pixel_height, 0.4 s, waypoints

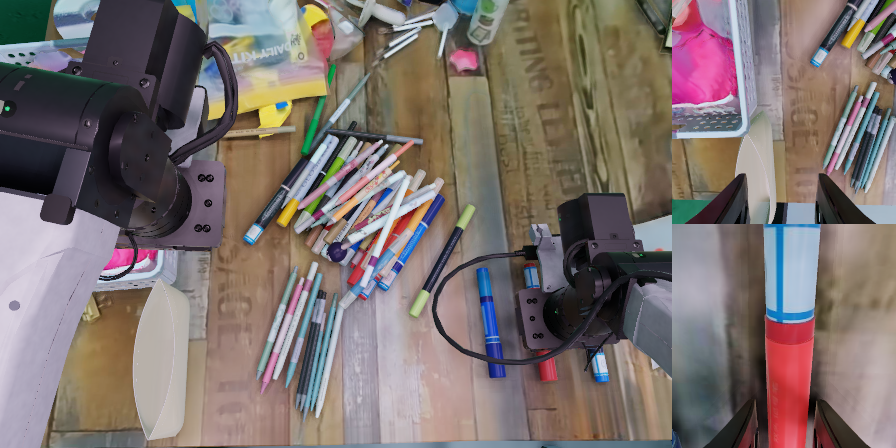R 253 710 98, -1 100 -1, 100 1 7, 28. L -143 481 163, -8 98 17, 100 9 -1, 35. Camera 723, 0 95 31, 100 0 0

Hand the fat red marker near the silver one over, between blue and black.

R568324078505500500500 L177219240499500500501
